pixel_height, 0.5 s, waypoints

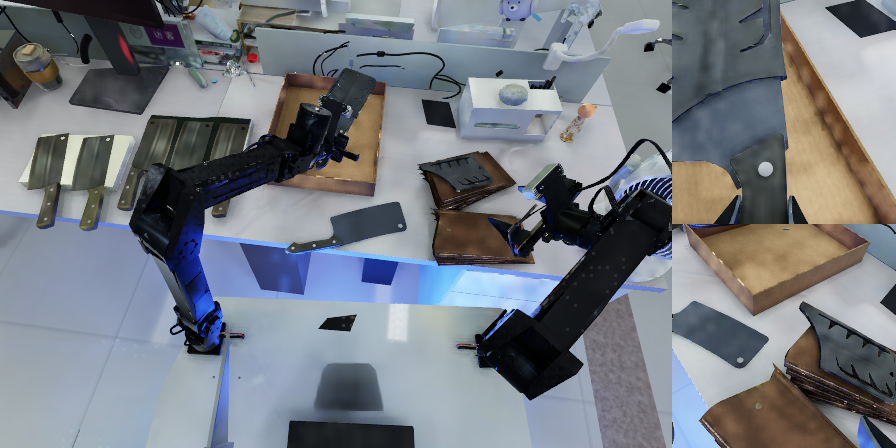R 317 601 382, -56 49 66, 72 -10 69, 87. L 3 696 627, 39 57 72, 87 2 -48, 22. Camera 847, 0 87 50, 100 0 0

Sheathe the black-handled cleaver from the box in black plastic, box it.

R509206246500500500501 L311134079496460503478
